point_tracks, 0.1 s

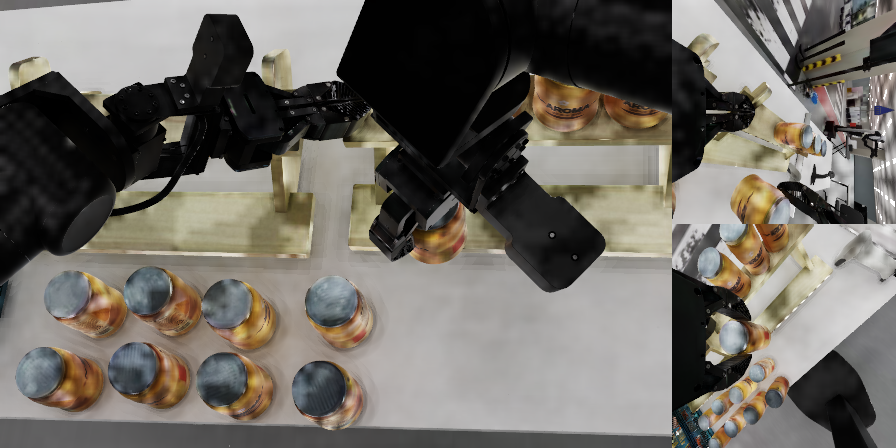R 87 -11 701, 7 25 97, -72 68 -12, 64. L 24 -125 811, 85 -18 49, 40 82 -40, 0. Camera 853, -19 -35 -92
0: (437.8, 171.1, 0.586)
1: (462.7, 181.3, 0.707)
2: (397.9, 243.3, 0.696)
10: (256.5, 119.7, 0.752)
11: (362.0, 113.9, 0.807)
12: (354.2, 99.5, 0.814)

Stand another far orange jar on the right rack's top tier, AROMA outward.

0: (434.7, 136.9, 0.587)
1: (448.2, 155.3, 0.709)
2: (402.8, 215.2, 0.697)
10: (255.0, 129.8, 0.761)
11: (358.2, 126.0, 0.819)
12: (350.6, 111.8, 0.827)
